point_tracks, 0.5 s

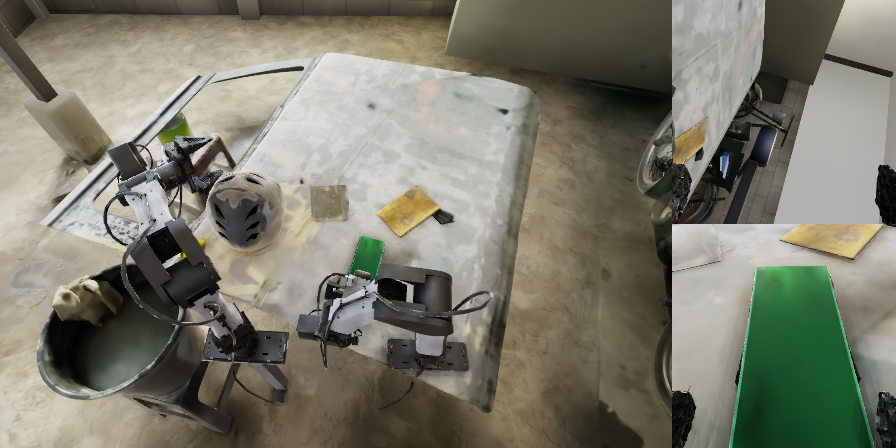R 56 161 949, 25 -51 82, 95 29 -12, 93. L -303 -166 864, 71 -50 49, -4 -73 -69, 94. Camera 935, 1 -52 -85
0: (346.6, 315.4, 0.851)
1: (336.9, 277.0, 0.956)
2: (377.0, 289.8, 0.943)
10: (166.7, 178.1, 0.805)
11: (206.1, 136.1, 0.824)
12: (219.1, 175.8, 0.903)

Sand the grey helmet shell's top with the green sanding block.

0: (346.4, 318.4, 0.865)
1: (337.0, 279.5, 0.969)
2: (376.6, 292.3, 0.956)
10: (165.2, 176.1, 0.799)
11: (204.9, 133.7, 0.818)
12: (218.6, 174.0, 0.896)
